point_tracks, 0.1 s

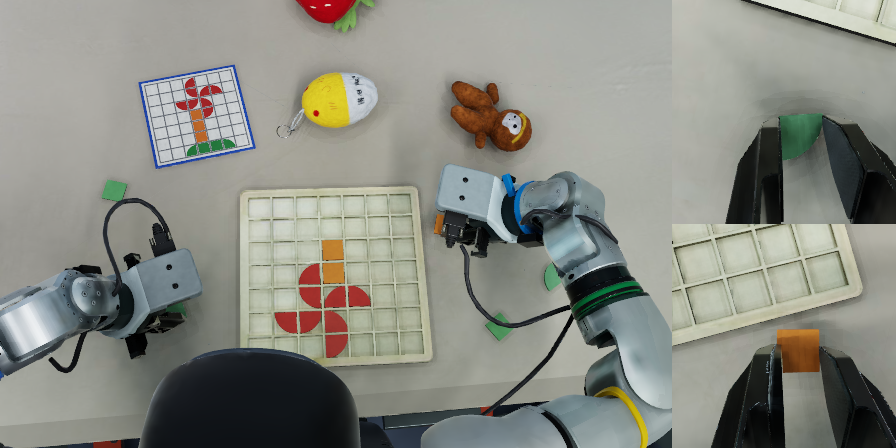R 136 0 878, -54 12 83, 21 -94 27, 24. L -179 93 830, 36 12 92, 37 89 -26, 23. Camera 850, 7 -35 -93
0: (528.6, 210.7, 0.778)
1: (448.5, 241.8, 0.872)
2: (454.8, 206.9, 0.884)
10: (104.9, 305.1, 0.719)
11: (181.0, 325.8, 0.824)
12: (168.8, 289.8, 0.835)

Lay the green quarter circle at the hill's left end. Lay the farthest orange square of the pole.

0: (460.1, 198.2, 0.774)
1: (388.4, 235.2, 0.867)
2: (390.3, 202.9, 0.877)
10: (104.5, 301.9, 0.716)
11: (181.1, 320.9, 0.821)
12: (169.8, 287.7, 0.832)
